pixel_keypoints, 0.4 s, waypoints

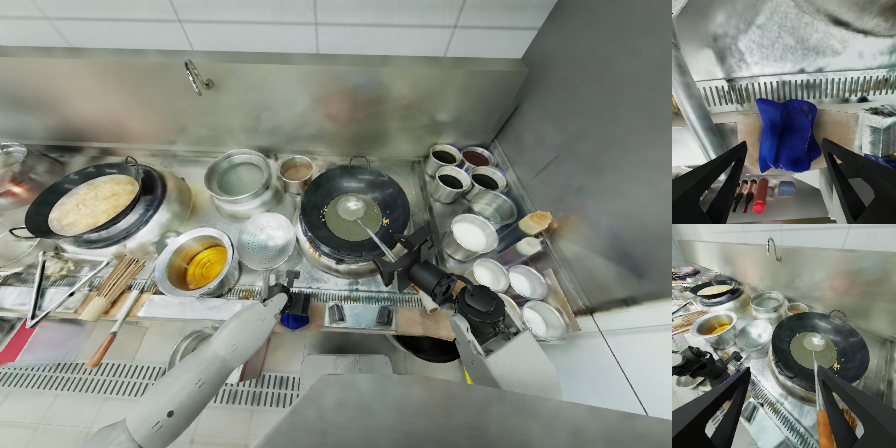R 118 56 501, -56 -43 71, 80 -50 32, 78. L -155 286 760, 1 41 91, 99 11 -6, 89. Base. Camera 846, 0 -54 -84

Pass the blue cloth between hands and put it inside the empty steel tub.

R594582500535552502563520498 L450616522473624518443617518 B500500500
